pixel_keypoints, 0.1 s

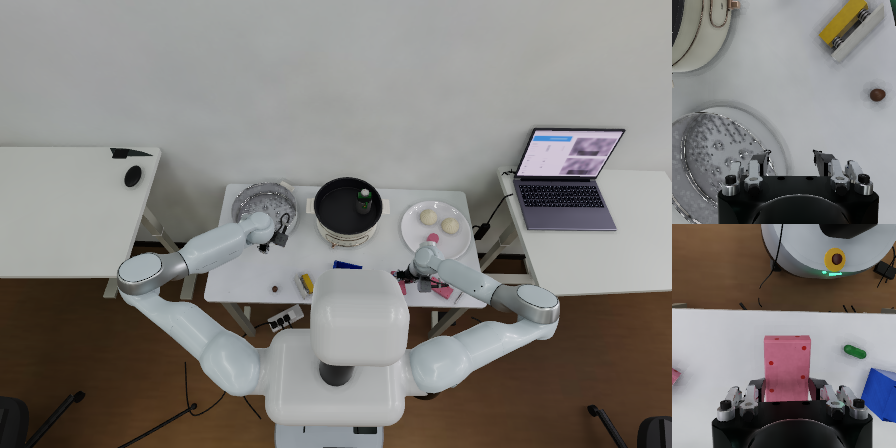R 256 236 1471, -19 38 90, -98 -7 -18, 49. L -258 75 1413, -7 22 97, -32 92 -23, 48. Camera 1465, 1 -50 -86

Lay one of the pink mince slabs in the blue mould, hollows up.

R572579490564596485551591486 L431521500430543499438515501
